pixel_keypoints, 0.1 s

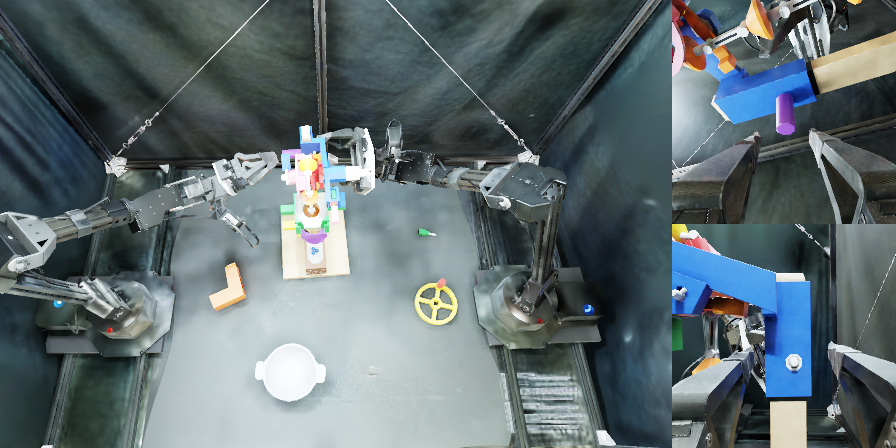R -27 -151 882, -85 -15 -50, -8 -91 41, 56. L -133 -134 883, 94 -34 7, -4 9 100, 37. Camera 1043, 2 -43 -90

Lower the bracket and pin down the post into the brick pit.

R532411500487418498485368501 L382432500438409500435399500
